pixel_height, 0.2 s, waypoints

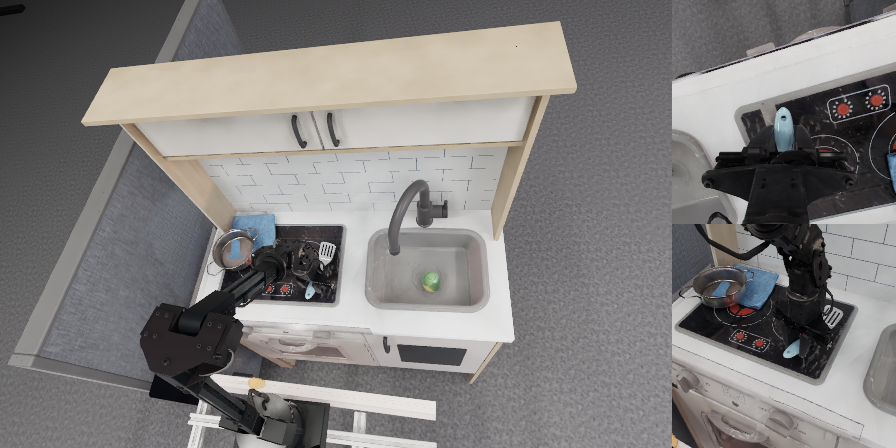R -194 727 288, 0 100 0, -92 0 38, 19. Camera 764, -17 85 50, 98 19 0

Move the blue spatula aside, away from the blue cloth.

R330285039500493500493
